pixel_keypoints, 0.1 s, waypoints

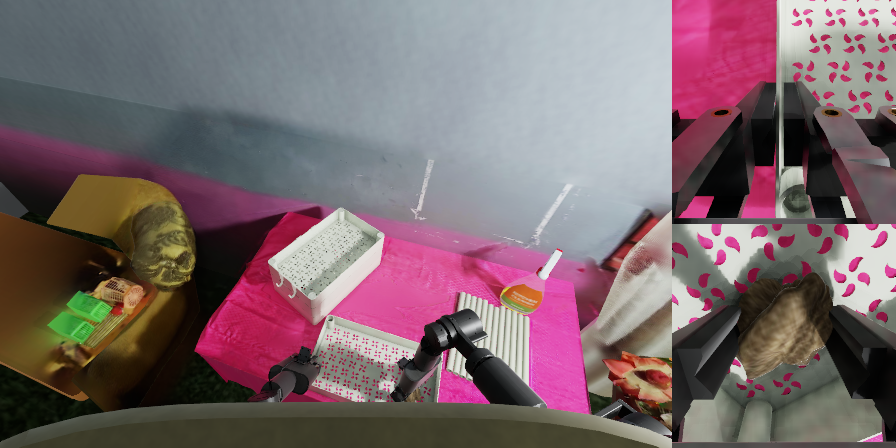R 201 461 884, 1 69 72, 81 -42 40, 51. L -72 392 924, 19 18 97, 94 24 -23, 4. Base. Camera 977, 0 -70 -72

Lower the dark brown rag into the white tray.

R581726502564759503580738500 L463718500478703501473701499 B500500500
